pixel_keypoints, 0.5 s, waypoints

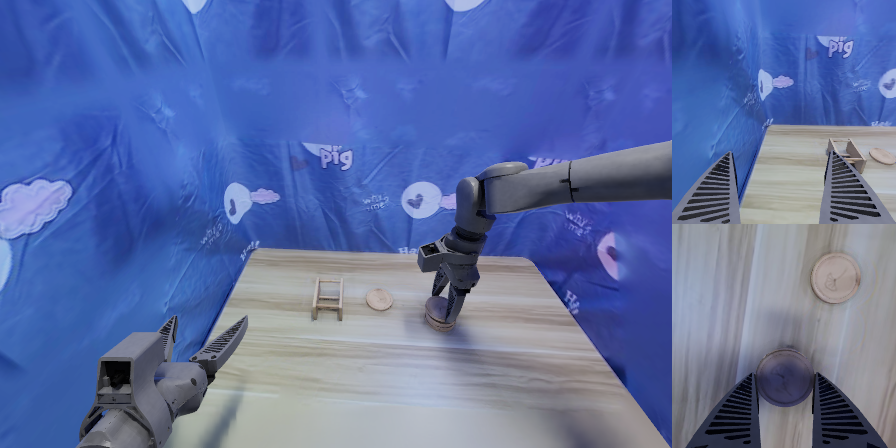R 284 216 721, 0 82 58, -9 -57 81, 74. L -232 180 496, 0 -26 96, 100 0 0, 119. Base. Camera 660, 0 -81 -58

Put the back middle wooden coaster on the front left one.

R618574505613641511600602501 L336725499 B500500500
